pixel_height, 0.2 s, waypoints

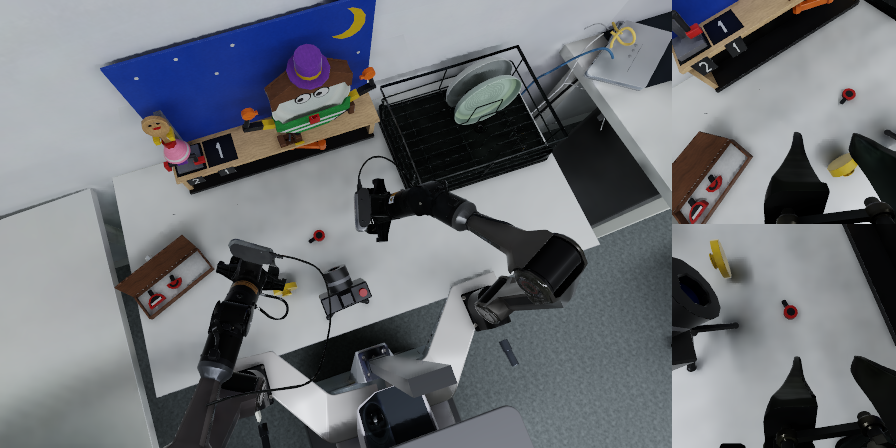R 58 958 299, -52 85 10, -6 -15 99, 54. L -175 915 181, 4 78 63, 96 15 -25, 53. Camera 1080, 0 96 28, 100 0 0

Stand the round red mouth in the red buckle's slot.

R351219106497482492501 L245264189512486498501
